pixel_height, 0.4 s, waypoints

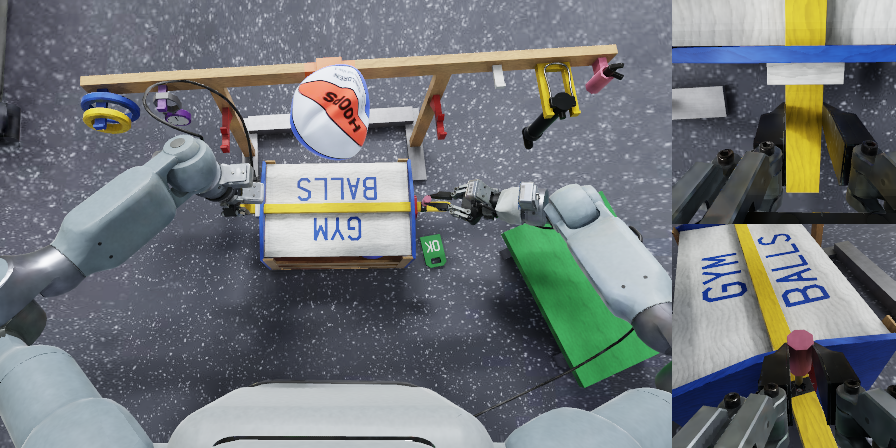R 206 989 295, -84 51 22, 24 -2 97, 15. L -217 1044 292, 16 99 0, 2 0 -100, 22. Camera 1213, -1 97 24, 100 1 0

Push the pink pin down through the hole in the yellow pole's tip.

R429202212499500500485 L248209169500500500487
